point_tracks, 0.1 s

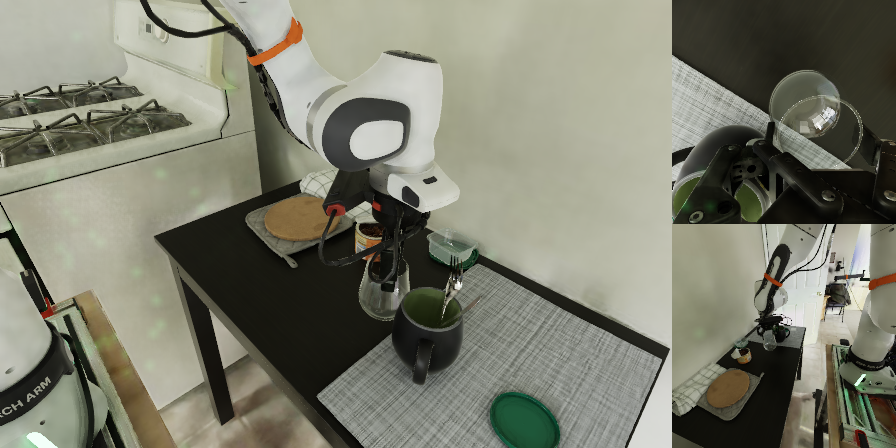R 92 84 659, 0 84 54, 23 -53 82, 75. Camera 520, 1 -84 -54
0: (395.6, 213.0, 0.595)
1: (386.7, 292.3, 0.620)
2: (393.0, 256.8, 0.698)

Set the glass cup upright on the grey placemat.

0: (393.3, 212.5, 0.598)
1: (385.2, 283.2, 0.640)
2: (389.6, 262.8, 0.685)
